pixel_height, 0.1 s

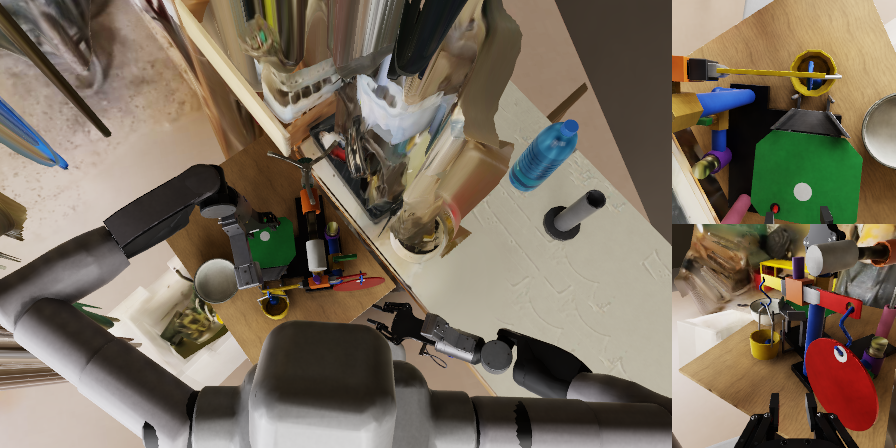R 102 1152 154, -90 26 35, 37 0 93, 24. L -145 1111 330, 20 98 4, -95 20 -23, 44. Camera 1223, 1 95 30, 100 -1 0

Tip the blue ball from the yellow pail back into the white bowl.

R376315071500500500501 L260232113500498498477
